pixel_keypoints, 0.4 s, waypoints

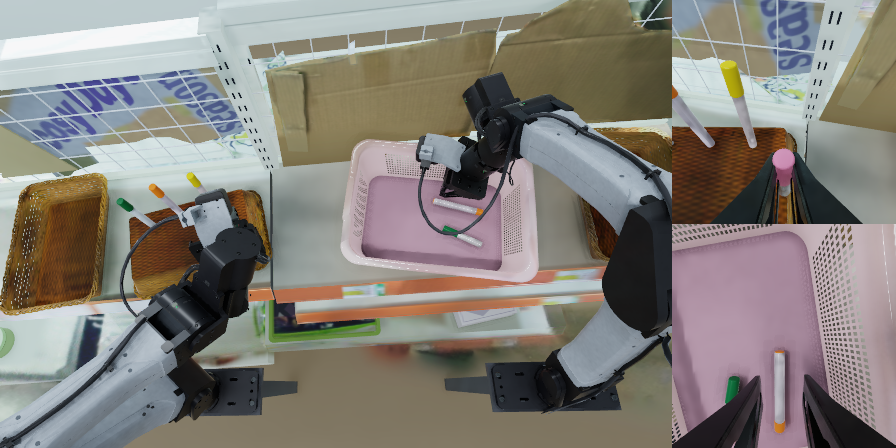R 215 -75 747, -25 28 93, 29 -89 34, 34. L -183 -15 665, -19 -66 73, 96 -28 -1, 13. Camera 760, -7 -38 -92

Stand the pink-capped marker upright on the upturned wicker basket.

R648404505608464503614426506 L387566531378491519367499515
